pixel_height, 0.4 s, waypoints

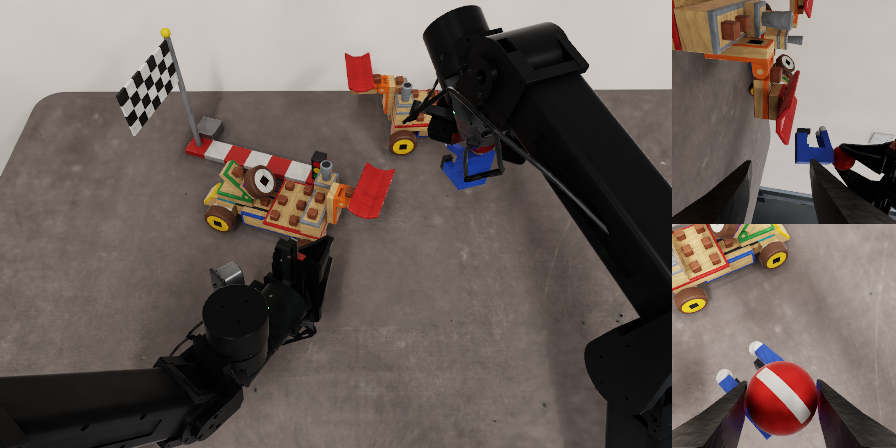R 192 482 479, 27 81 52, 91 -3 -42, 40. L -10 559 351, 51 16 85, 2 -99 17, 33. Camera 714, 0 81 58, 100 0 0

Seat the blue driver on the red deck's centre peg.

R426127273504467503487 L268306145452502532501
